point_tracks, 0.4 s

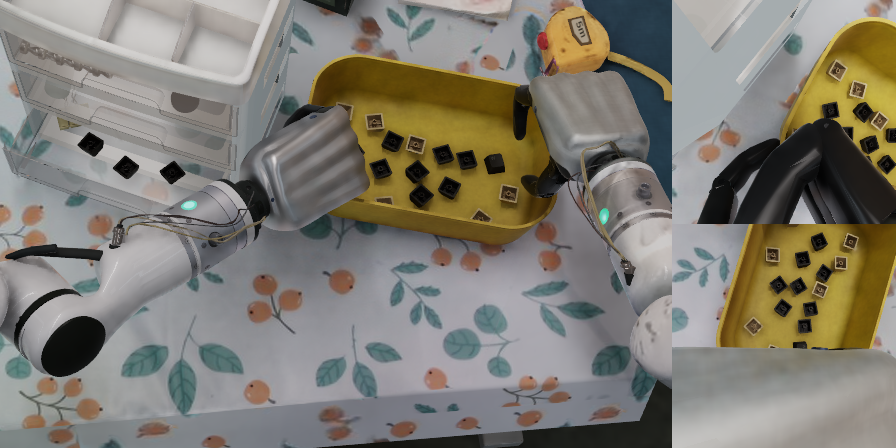R 174 -63 912, -46 29 84, -13 -96 26, 35, tips -12 95 118, -27 125 139, -27 80 81, -39 88 64, -56 85 55. L -27 -51 925, -6 3 100, 93 -36 7, 3, tips 2 100 106, 23 107 136, 24 80 83, 37 88 66, 53 88 56. Camera 866, 11 -41 -90
0: (615.6, 104.7, 0.811)
1: (530.6, 184.2, 0.905)
2: (520.1, 128.0, 0.919)
3: (-0.012, 0.095, 0.118)
4: (-0.027, 0.125, 0.139)
5: (-0.027, 0.080, 0.081)
6: (-0.039, 0.088, 0.064)
7: (-0.056, 0.085, 0.055)
10: (311.1, 156.4, 0.805)
11: (318.0, 164.8, 0.926)
12: (295.5, 173.4, 0.924)
13: (0.002, 0.100, 0.106)
14: (0.023, 0.107, 0.136)
15: (0.024, 0.080, 0.083)
16: (0.037, 0.088, 0.066)
17: (0.053, 0.088, 0.056)

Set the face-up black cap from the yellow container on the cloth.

0: (584.0, 94.3, 0.835)
1: (518.5, 175.3, 0.933)
2: (507.8, 132.4, 0.947)
3: (-0.012, 0.096, 0.116)
4: (-0.027, 0.123, 0.138)
10: (311.1, 156.4, 0.805)
11: (316.7, 165.3, 0.925)
12: (296.7, 172.9, 0.924)
